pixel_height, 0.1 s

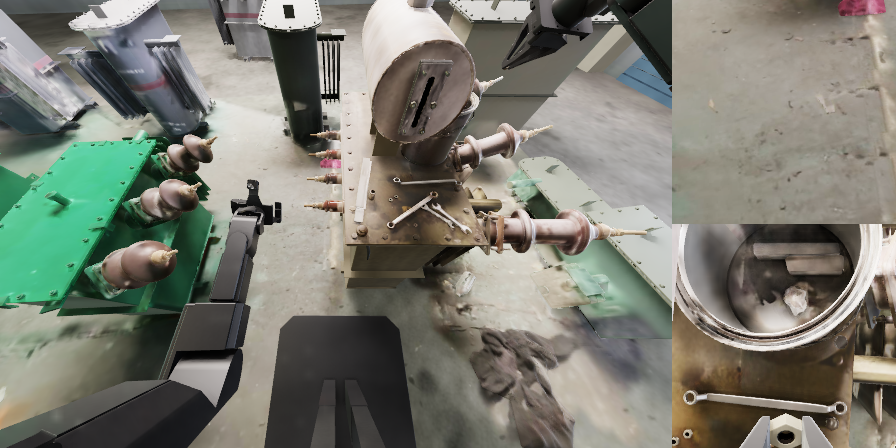R 377 170 506, -11 89 44, 99 10 6, 12. L -250 523 383, -11 55 83, 99 16 3, 99. Base. Camera 497, 1 86 51, 100 -1 0

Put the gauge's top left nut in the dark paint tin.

R511061327500500500488 B510500500
